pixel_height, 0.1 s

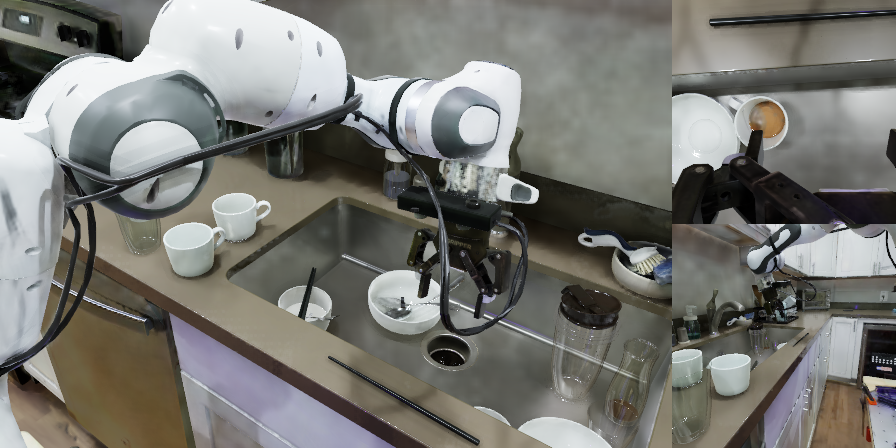R 168 533 617, -13 94 -33, -78 11 62, 88. Camera 623, 0 53 85, 100 0 0

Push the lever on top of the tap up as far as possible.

R451304094500500500499
